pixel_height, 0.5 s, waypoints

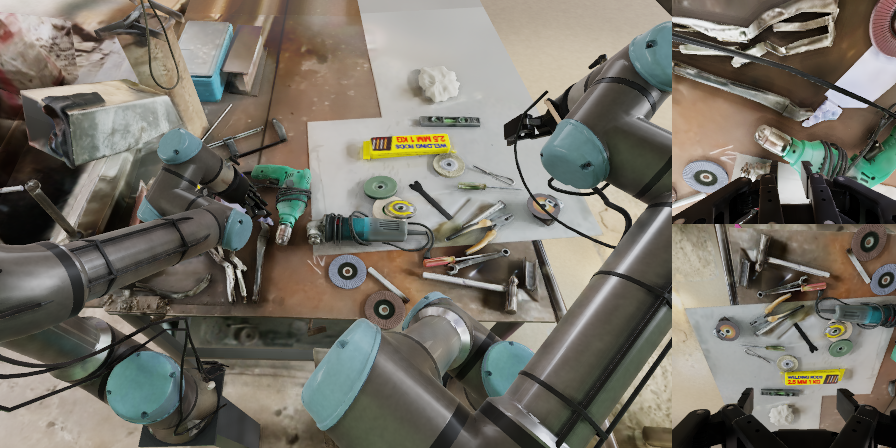R 360 535 539, -1 88 48, -100 -1 -1, 87. L -196 832 599, 39 91 17, -37 -1 93, 28. Camera 969, -1 83 55, 100 1 0

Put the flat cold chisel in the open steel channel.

R533140434500500500501 L335231112496583492499
